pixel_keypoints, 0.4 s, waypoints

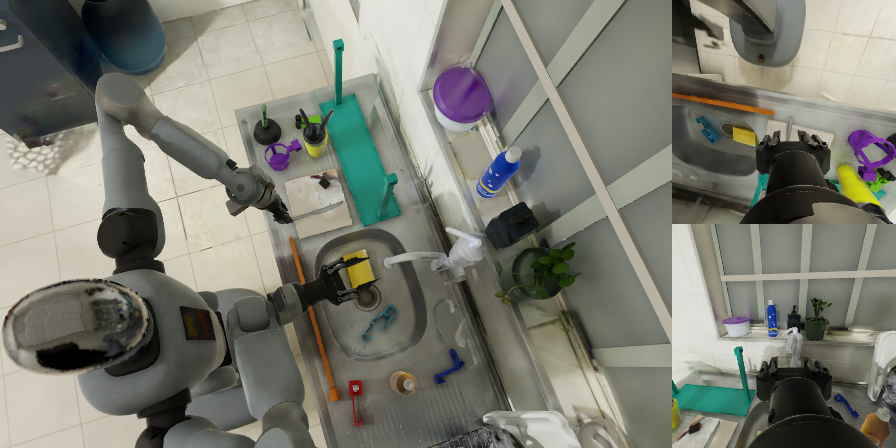R 80 104 1079, 88 -30 36, 41 87 -27, 51. L -147 -26 1444, 28 26 93, -44 -82 36, 41. Camera 1444, 0 -29 -96

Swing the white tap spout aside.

R489594500529548499540585501 L435478502448480501453503507
